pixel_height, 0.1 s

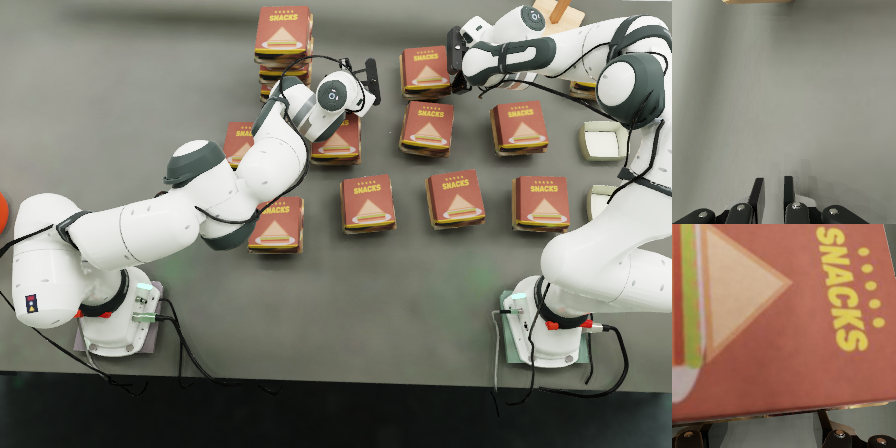R 330 1206 873, -33 92 21, 2 -21 98, 64. L 44 1209 869, 16 75 65, 18 62 -76, 18. Camera 1242, 0 94 33, 100 0 0

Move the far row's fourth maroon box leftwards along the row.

R434078028500505506500 L351080032500500500499
